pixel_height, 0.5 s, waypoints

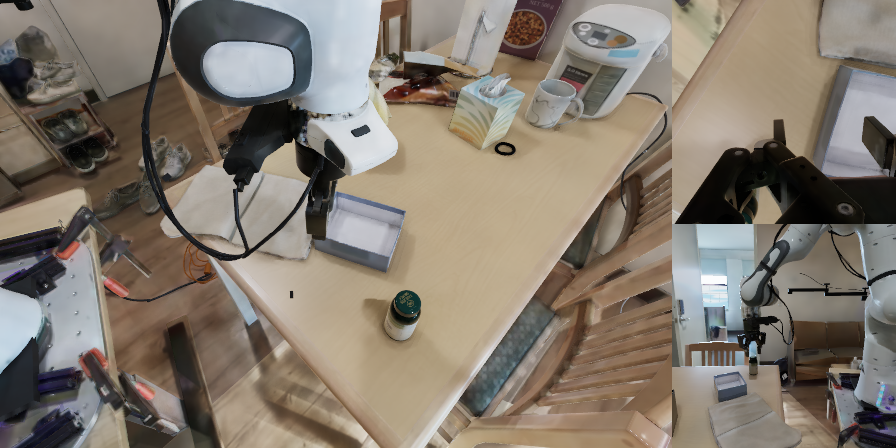R -23 402 331, -6 100 1, 13 0 99, 62. Camera 581, 0 78 62, 100 0 0

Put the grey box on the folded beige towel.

R350233090499527493501
